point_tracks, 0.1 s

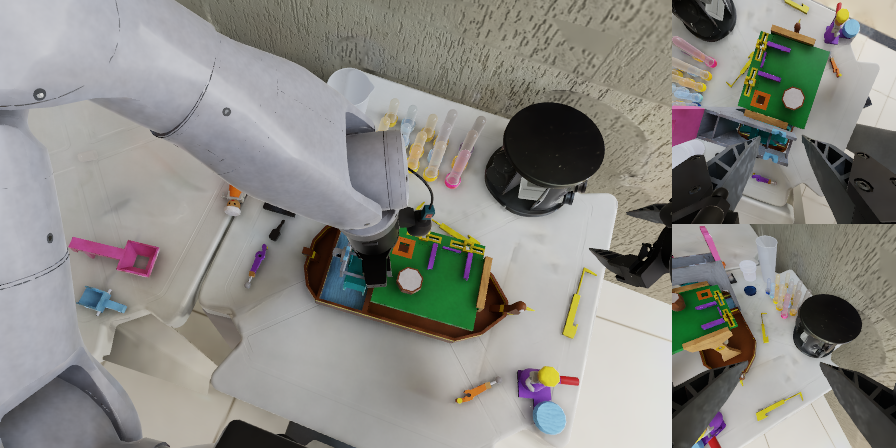R 412 13 684, -33 -19 92, 76 -64 14, 82. L 57 44 684, 16 36 92, 3 93 -37, 49. Camera 897, 0 -39 -92
0: (701.7, 252.6, 0.574)
1: (591.9, 255.1, 0.677)
2: (638.2, 210.8, 0.692)
10: (366.6, 224.8, 0.574)
11: (376.4, 276.4, 0.672)
12: (373.5, 232.0, 0.697)

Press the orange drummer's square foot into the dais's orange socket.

0: (722.5, 238.5, 0.552)
1: (608.6, 239.6, 0.661)
2: (662.2, 197.5, 0.670)
10: (334.1, 219.9, 0.573)
11: (354.6, 269.5, 0.671)
12: (347.7, 226.3, 0.696)
